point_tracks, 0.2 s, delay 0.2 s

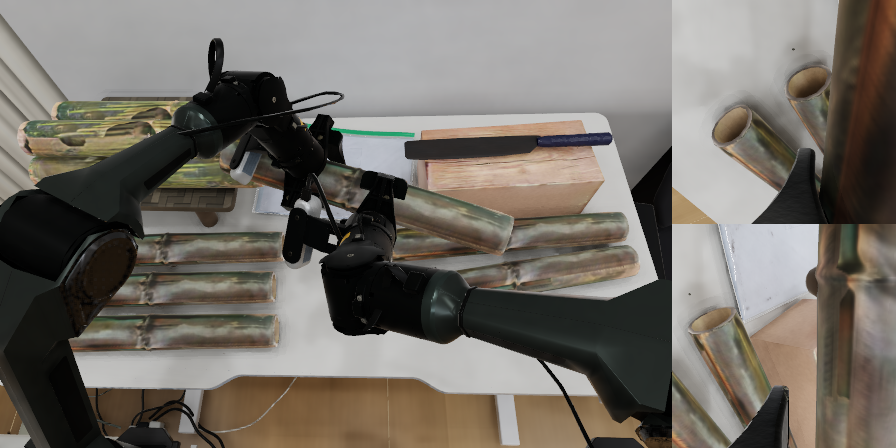R 54 -12 636, 17 -31 94, 21 -92 -34, 87. L -12 -61 722, 39 35 85, 35 -91 22, 67. Camera 855, -6 -48 -88
0: (366.2, 247.1, 0.524)
1: (366.8, 251.3, 0.654)
2: (385.7, 177.4, 0.618)
10: (290.9, 144.9, 0.620)
11: (337.8, 158.6, 0.732)
12: (317.8, 209.6, 0.713)

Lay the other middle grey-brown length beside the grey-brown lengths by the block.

0: (366.6, 246.0, 0.526)
1: (366.9, 250.7, 0.656)
2: (386.2, 176.2, 0.619)
10: (290.6, 145.1, 0.621)
11: (335.2, 164.3, 0.730)
12: (320.5, 202.7, 0.716)
